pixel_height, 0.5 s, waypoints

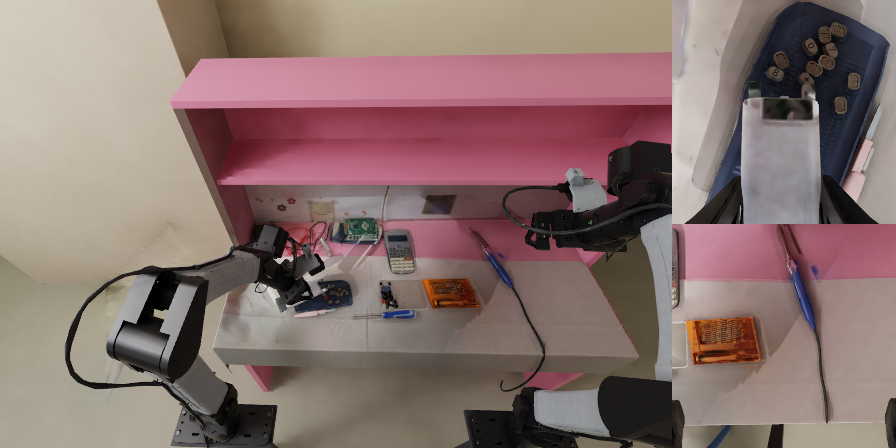R 416 495 385, 1 89 46, 100 2 -4, 98. L -100 751 425, 46 87 19, 51 -8 -86, 39. Camera 801, -2 75 66, 100 2 0

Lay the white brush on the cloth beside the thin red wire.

R556239306 L266314074509551495494
